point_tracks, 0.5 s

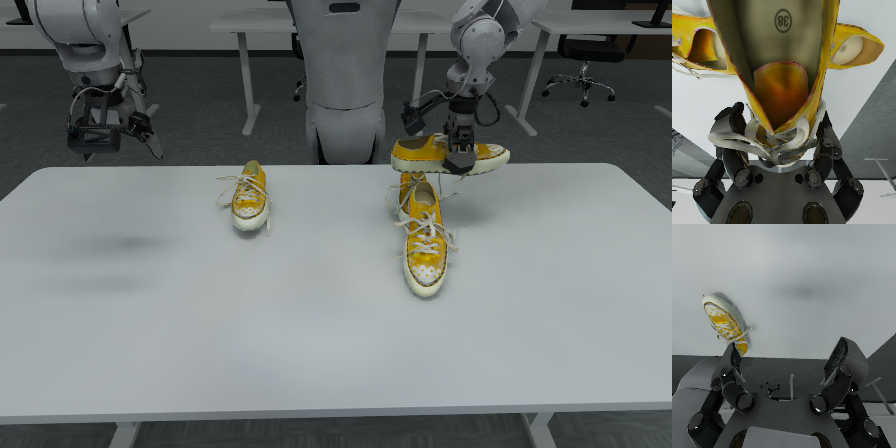R -390 -118 750, -1 79 61, -100 3 -6, 119. L 251 -140 871, -1 80 60, 1 -60 80, 91. Camera 559, 1 -80 -60
0: (104.8, 97.2, 0.677)
1: (164.9, 159.8, 0.754)
2: (88.0, 161.4, 0.746)
10: (463.2, 105.2, 0.799)
11: (446.7, 147.9, 0.915)
12: (458.2, 172.2, 0.827)

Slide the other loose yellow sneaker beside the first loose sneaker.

0: (104.9, 97.2, 0.677)
1: (165.0, 159.9, 0.754)
2: (88.0, 161.4, 0.746)
10: (398.0, 102.8, 0.827)
11: (384.3, 148.9, 0.925)
12: (401.9, 162.2, 0.875)
